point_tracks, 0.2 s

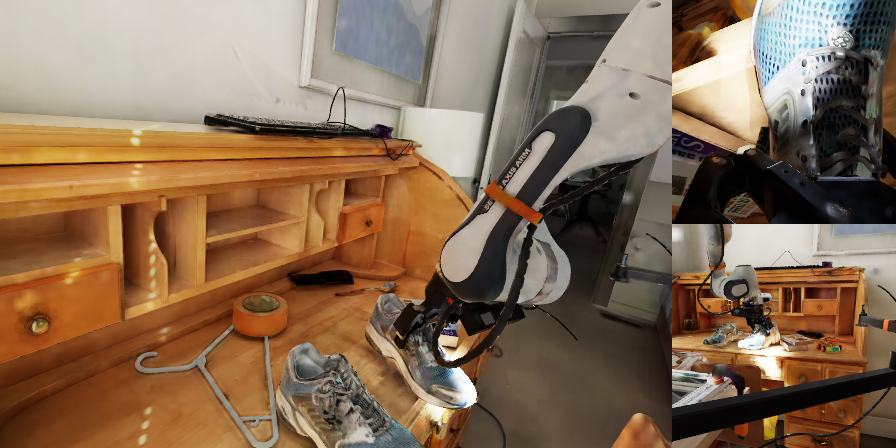R 151 224 741, -34 80 49, -82 1 -58, 83. Camera 456, 10 -96 -26
0: (444.4, 296.0, 0.682)
1: (432.5, 335.9, 0.771)
2: (395.0, 345.6, 0.711)

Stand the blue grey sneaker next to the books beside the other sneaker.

0: (445.0, 295.1, 0.681)
1: (433.2, 335.1, 0.769)
2: (395.4, 344.7, 0.710)
